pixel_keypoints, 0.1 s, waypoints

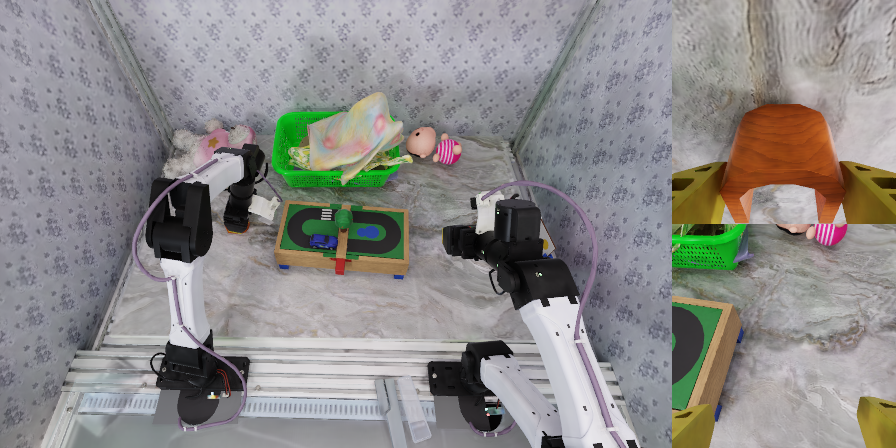R 280 14 765, -6 -28 96, 100 -8 4, 70. L -274 -14 1019, -26 52 82, -8 83 -55, 56. Camera 869, -1 -56 -83

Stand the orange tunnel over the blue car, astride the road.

R658539500611512500650507500 L403444465400491480403475458
